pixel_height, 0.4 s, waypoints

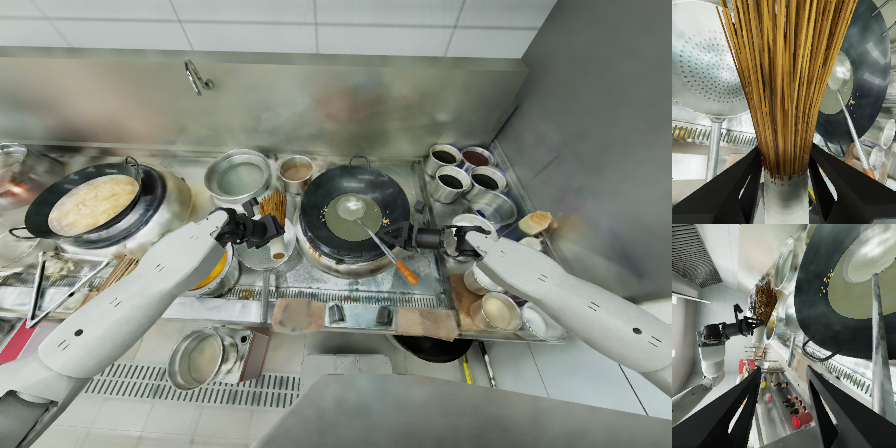R 147 543 306, -87 39 30, 45 87 20, 53. L -191 598 342, 31 87 38, 86 -42 27, 48. Base. Camera 846, 0 84 54, 100 0 0

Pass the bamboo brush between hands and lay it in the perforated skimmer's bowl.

R383232289504496480499 L268241206488508515457 B500500500
